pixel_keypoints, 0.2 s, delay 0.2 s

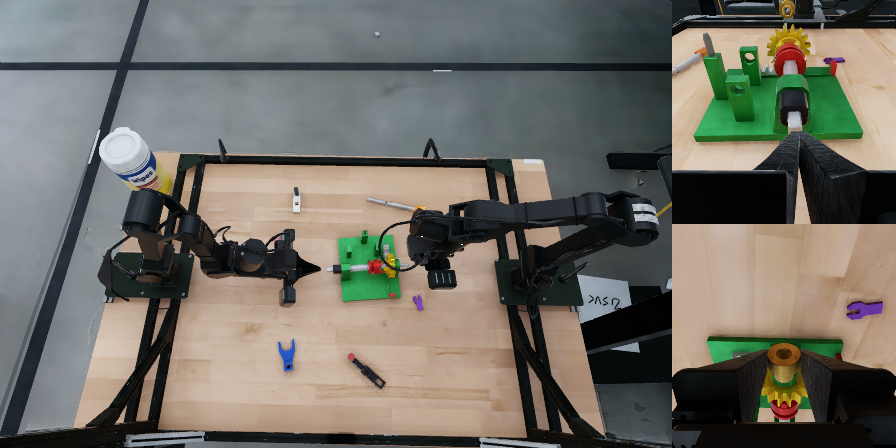R 216 85 976, -26 38 89, 7 92 -38, 26. L -51 114 994, 94 9 34, 5 92 -39, 0. Camera 1021, 0 -41 -91

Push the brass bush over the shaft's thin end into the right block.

R612527502586541500589561505 L437567513483575512483564512
